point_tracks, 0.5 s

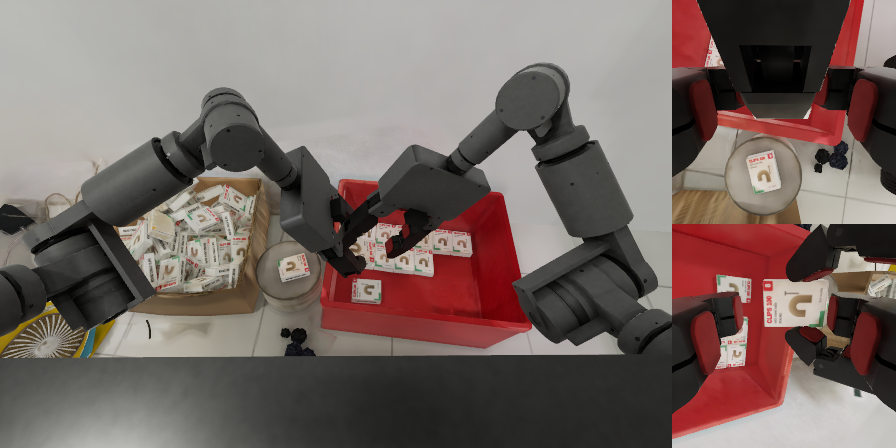R 78 48 762, -45 51 73, -89 -22 -39, 106. L 50 63 775, 45 49 75, 1 84 -55, 41. Base. Camera 968, -1 -56 -83
0: (398.7, 217.6, 0.675)
1: (390.6, 249.3, 0.787)
2: (345.6, 238.8, 0.737)
10: (334.1, 226.4, 0.684)
11: (357.0, 261.6, 0.758)
12: (355.9, 239.2, 0.791)
base: (0.000, 0.000, 0.000)

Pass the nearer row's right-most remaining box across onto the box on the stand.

0: (398.6, 217.5, 0.675)
1: (390.5, 249.2, 0.787)
2: (345.4, 238.7, 0.737)
10: (297.3, 236.6, 0.733)
11: (334.5, 263.0, 0.790)
12: (332.9, 245.9, 0.821)
base: (0.000, 0.000, -0.001)
